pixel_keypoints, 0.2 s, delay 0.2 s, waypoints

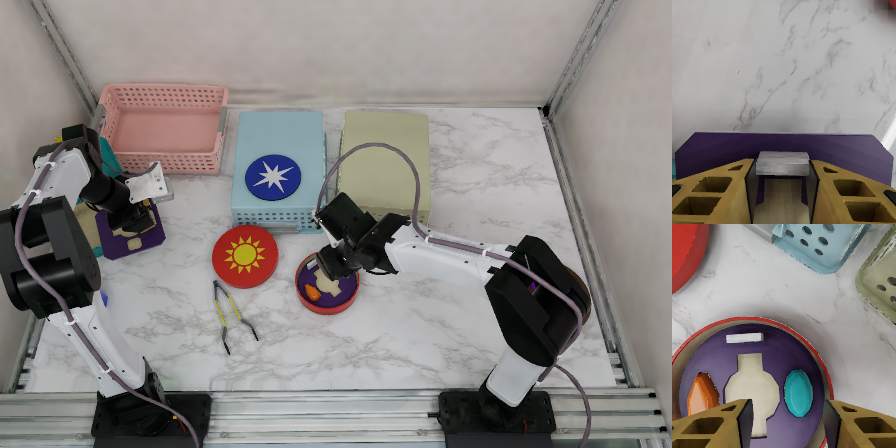R 3 65 993, -28 14 95, 81 -50 31, 38. L -382 -16 1031, 29 33 90, 38 82 -42, 25. Camera 969, 1 -51 -86

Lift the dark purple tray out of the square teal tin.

R586553482552565490574548484 L321486461359517474357505462
